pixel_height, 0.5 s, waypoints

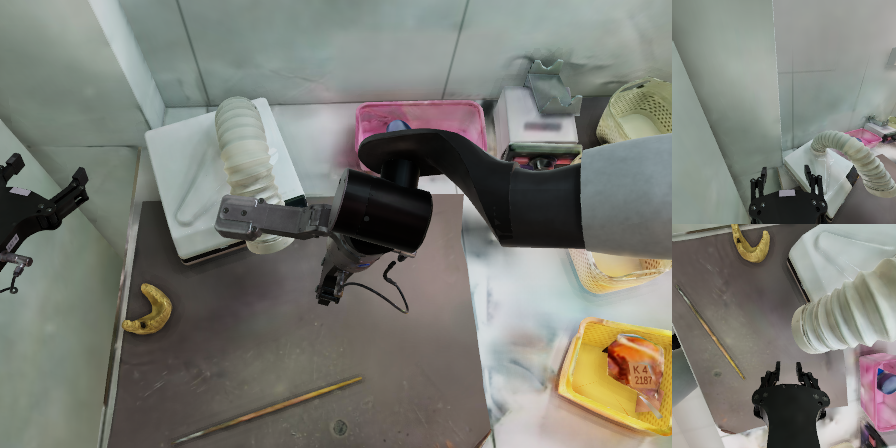R -12 704 266, -21 97 13, 21 -9 97, 30. L -324 558 332, 22 27 94, 97 2 -23, 71. Camera 790, 0 90 43, 100 0 0

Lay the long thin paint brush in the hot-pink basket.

R226404050491446491499
